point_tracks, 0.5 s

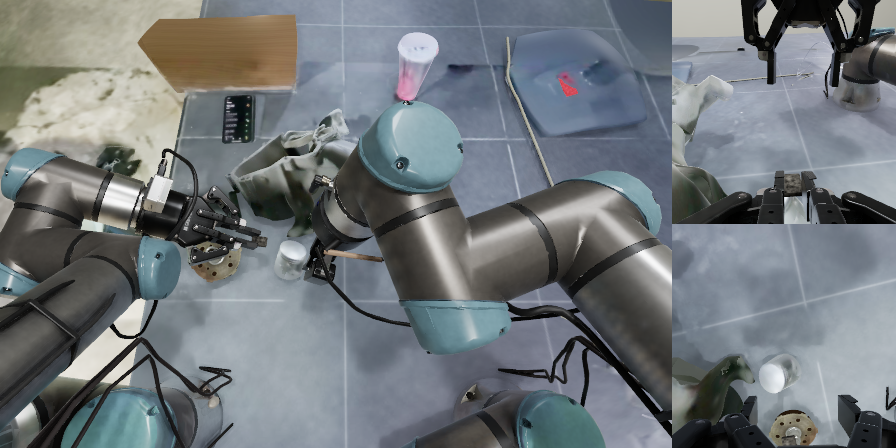R -30 33 566, -30 31 90, -23 90 -38, 70. L -143 24 621, 86 30 42, -13 92 -38, 17. Camera 749, 0 -38 -92
0: (341.0, 221.1, 0.458)
1: (323.5, 219.6, 0.584)
2: (309.0, 273.8, 0.549)
10: (175.9, 216.8, 0.570)
11: (248.1, 249.2, 0.613)
12: (252.9, 228.3, 0.628)

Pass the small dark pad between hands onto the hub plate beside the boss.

0: (340.9, 220.9, 0.458)
1: (323.4, 219.3, 0.583)
2: (308.9, 273.7, 0.549)
10: (99.4, 263.3, 0.616)
11: (177.0, 260.6, 0.684)
12: (175.1, 250.8, 0.691)
